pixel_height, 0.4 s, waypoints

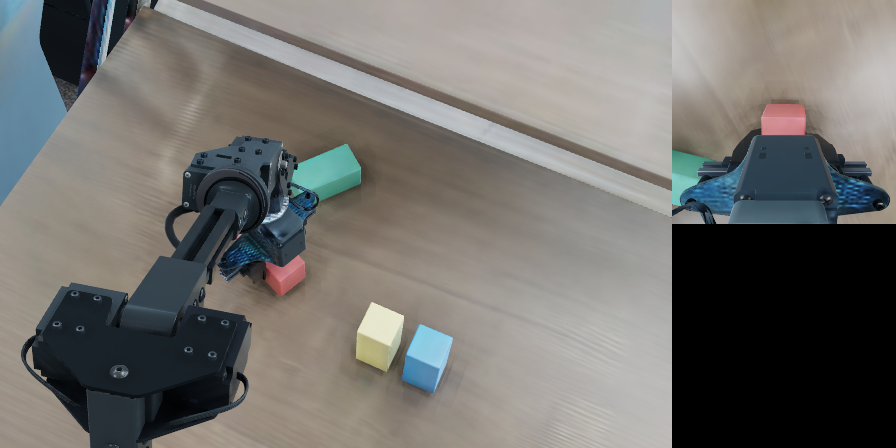R -58 825 402, 1 100 0, -74 1 -67, 30. Camera 851, 0 89 46, 100 0 0

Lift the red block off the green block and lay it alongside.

R269256021499499500470
